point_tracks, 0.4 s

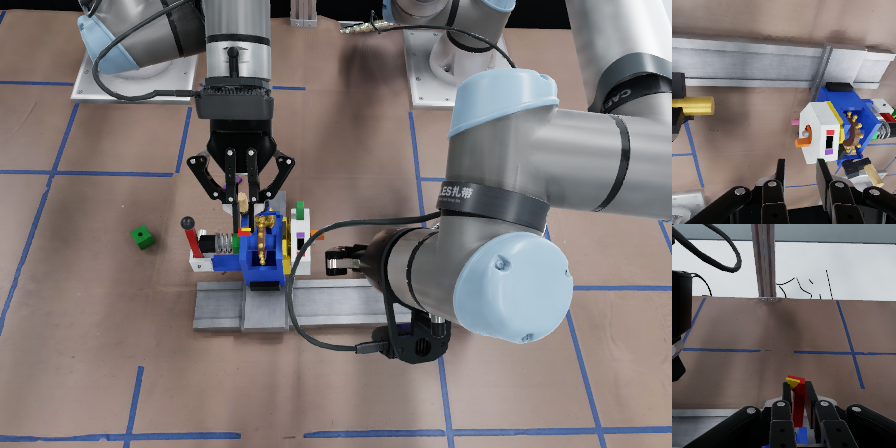R -117 -2 606, -1 98 21, -100 1 -8, 16. L 25 39 617, -33 -2 94, -94 5 -33, 28. Camera 792, 5 -49 -87
0: (241.4, 126.6, 0.581)
1: (258.5, 222.4, 0.608)
2: (230.1, 222.6, 0.605)
10: (397.0, 262.4, 0.504)
11: (337.8, 255.1, 0.609)
12: (372.4, 252.5, 0.625)

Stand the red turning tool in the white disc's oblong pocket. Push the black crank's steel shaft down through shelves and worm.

0: (268.4, 135.8, 0.591)
1: (278.0, 229.8, 0.617)
2: (262.4, 229.9, 0.615)
10: (406.5, 266.5, 0.499)
11: (346.0, 258.8, 0.605)
12: (380.4, 257.1, 0.621)
